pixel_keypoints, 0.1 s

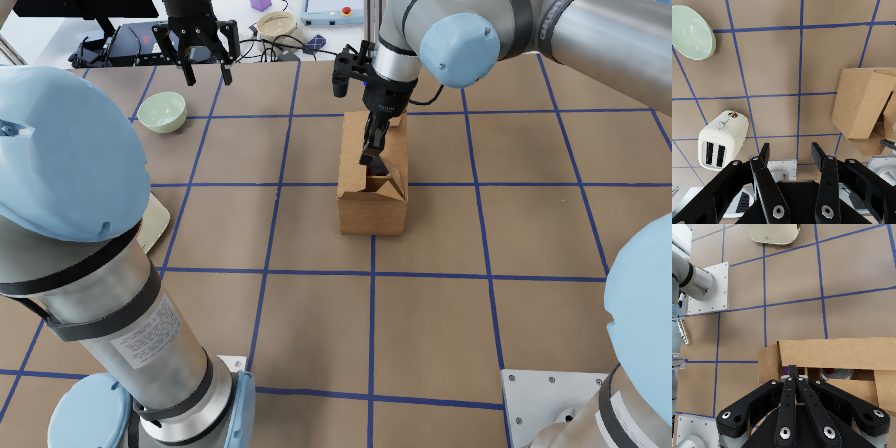R 56 -122 706, -19 64 74, 10 -74 67, 0. L -232 -263 692, 5 73 68, 99 4 -11, 67. Camera 775, -8 -49 -87

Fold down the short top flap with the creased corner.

R547323457528411470528403464 L354178500395287500354287499
